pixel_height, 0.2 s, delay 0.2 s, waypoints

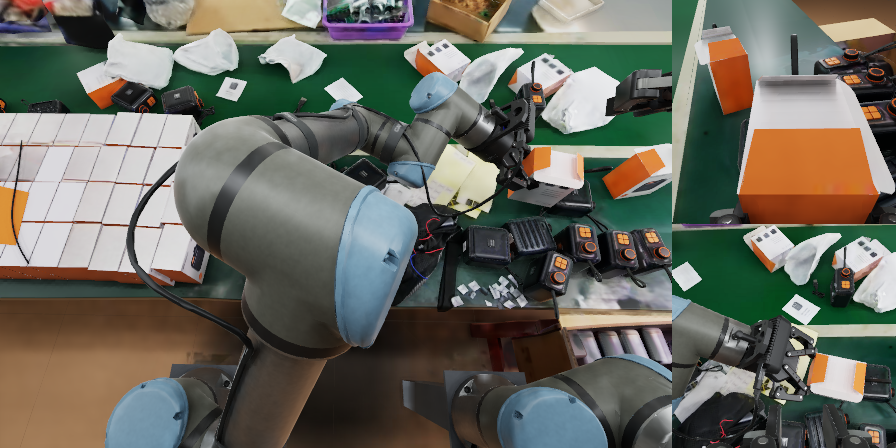R 351 321 293, 0 87 50, 100 1 -2, 30. L 407 616 384, 82 53 -21, -25 0 -97, 62. Camera 752, -2 92 40, 100 2 0

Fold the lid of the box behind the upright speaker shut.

R631106432500500500499 L520188072500499498460
